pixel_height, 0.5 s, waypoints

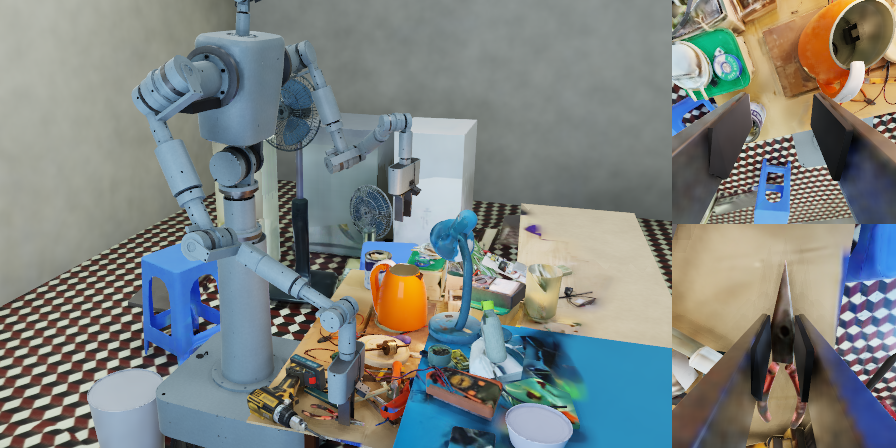R 26 988 1308, 0 100 0, -38 0 -93, 18. L 218 675 1937, 0 100 1, -53 1 -85, 48. Camera 1017, 0 34 94, 100 0 0

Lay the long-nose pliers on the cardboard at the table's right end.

R346419024500500500482 L402215341500501500499
